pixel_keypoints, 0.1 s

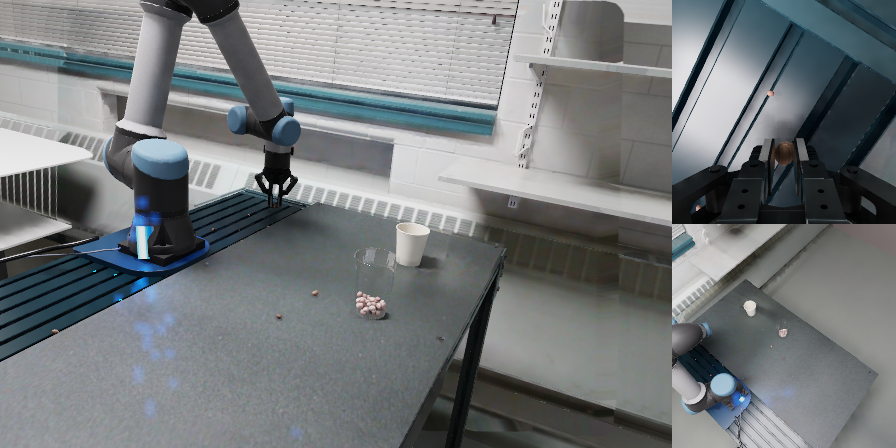R -183 -69 1572, -10 93 35, 99 7 9, 14. Camera 532, 9 -93 -35

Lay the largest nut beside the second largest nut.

R445399480439458481445458481
